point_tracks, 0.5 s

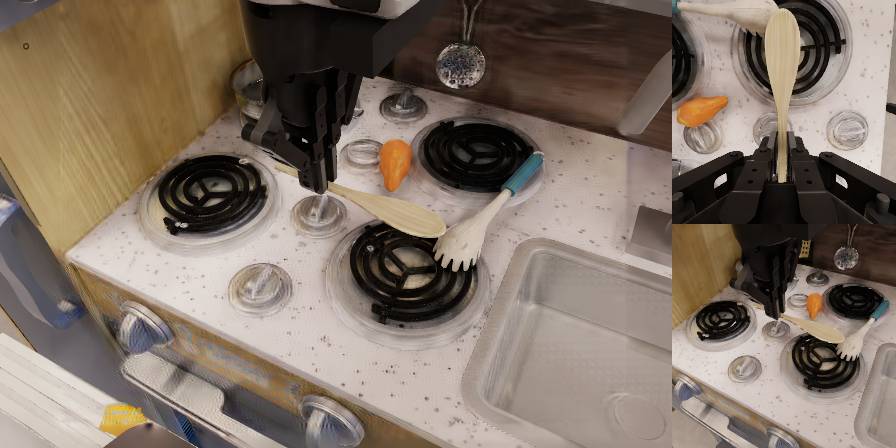R -14 -46 451, 6 67 74, -53 65 -55, 8. Camera 372, -3 -69 -72
0: (302.5, 26.7, 0.362)
1: (327.4, 155.8, 0.459)
2: (308.2, 176.6, 0.444)

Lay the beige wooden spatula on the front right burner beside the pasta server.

0: (321.5, 97.5, 0.360)
1: (341.6, 214.6, 0.455)
2: (327.6, 230.8, 0.444)
